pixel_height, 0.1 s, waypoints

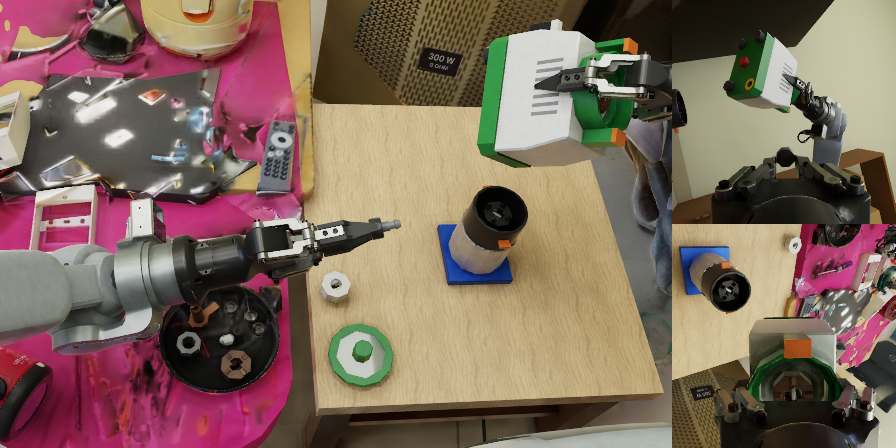R 319 562 516, -59 69 41, -80 -56 -20, 80. L 118 618 368, 95 -26 16, -22 -95 -21, 19. Camera 869, 12 85 51, 99 -14 0

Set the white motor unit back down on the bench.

R559095333509486512460 L370231251500500500481
